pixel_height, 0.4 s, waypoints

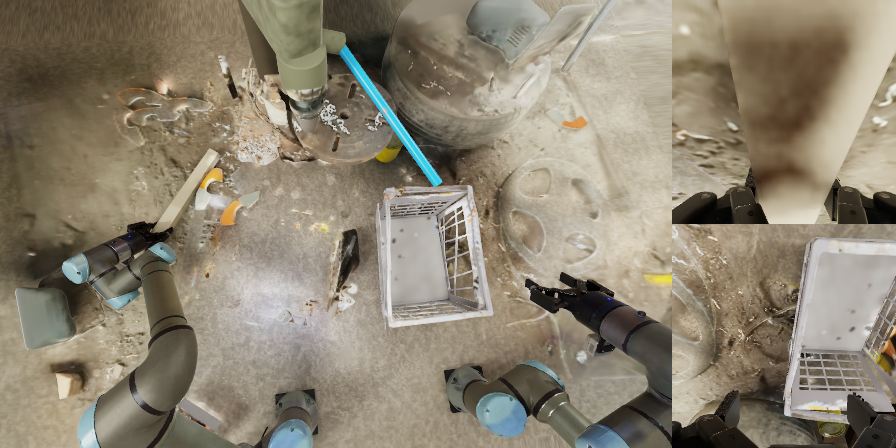R 542 677 13, -7 87 49, -99 0 -14, 87. L -588 1089 211, 30 77 56, -88 0 47, 50. Camera 1113, 5 98 21, 100 -6 0

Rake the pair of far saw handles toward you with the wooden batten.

R544279435500500500501 L165229027500502500459
